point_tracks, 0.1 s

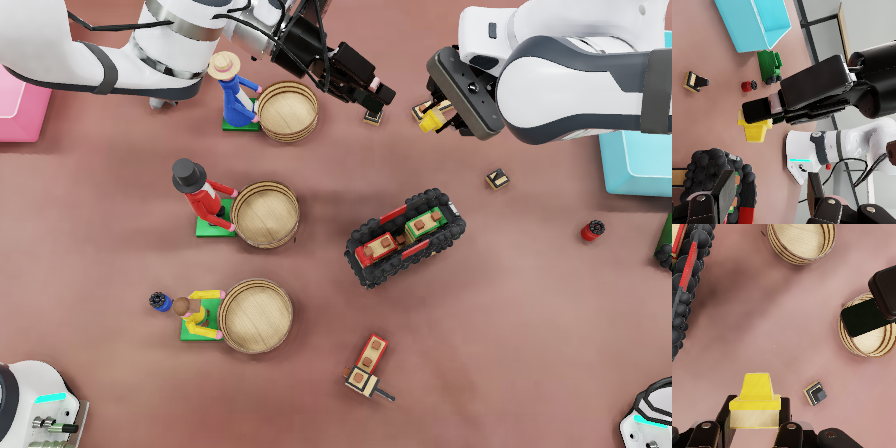R 157 -167 785, -38 22 90, -61 -79 -7, 31. L 66 -180 746, 85 50 17, 20 -1 -98, 52. Camera 896, -2 -36 -93
0: (488.1, 79.6, 0.677)
1: (447.6, 129.7, 0.787)
2: (427.8, 102.9, 0.783)
10: (310.8, 55.7, 0.725)
11: (388.2, 95.1, 0.710)
12: (374.0, 107.0, 0.781)

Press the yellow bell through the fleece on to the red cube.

0: (480.6, 76.3, 0.655)
1: (431.0, 116.1, 0.763)
2: (424.0, 104.7, 0.762)
10: (310.7, 55.6, 0.725)
11: (388.0, 95.0, 0.710)
12: (374.0, 106.9, 0.781)
